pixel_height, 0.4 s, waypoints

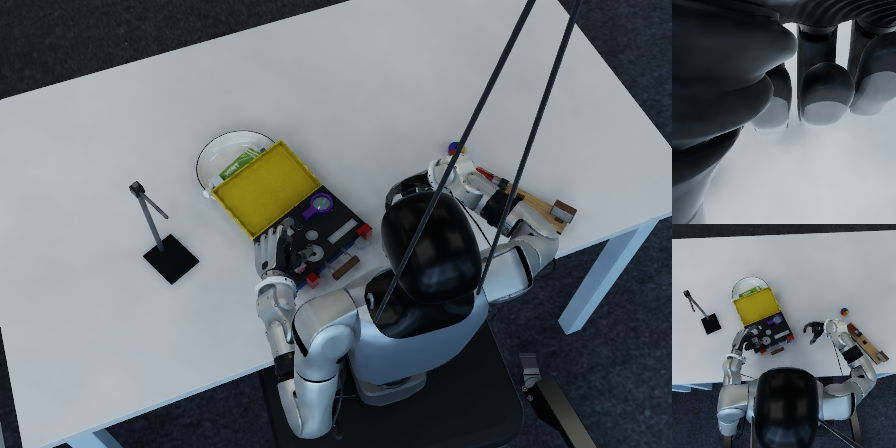R 134 1255 754, -43 59 -68, -58 40 71, 59, tips -36 60 134, -34 134 130, -32 75 77, -47 78 73, -57 80 60. L -58 1190 674, 73 39 56, -50 -25 83, 34, tips 12 73 133, 11 120 131, 14 82 77, 29 84 75, 42 84 66. Camera 1305, 0 86 51, 100 0 0

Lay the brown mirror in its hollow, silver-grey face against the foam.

R430217040519504482504t500501500l500500500 L307229127520509488499l500500500
